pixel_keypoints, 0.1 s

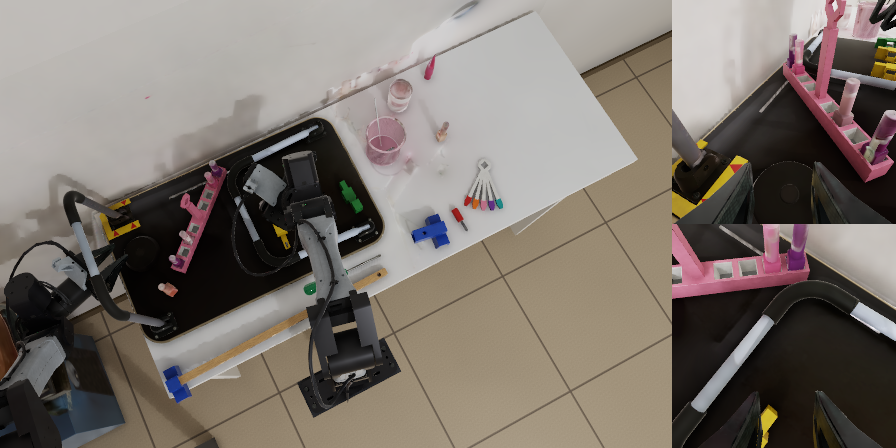R -143 -54 1189, -55 -12 83, 46 -87 18, 32. L -460 63 1173, 59 -67 45, 79 59 -16, 36. Camera 1249, 0 -26 -97

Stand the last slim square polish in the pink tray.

R482471506444469502456442500 L235607500292558499271532500
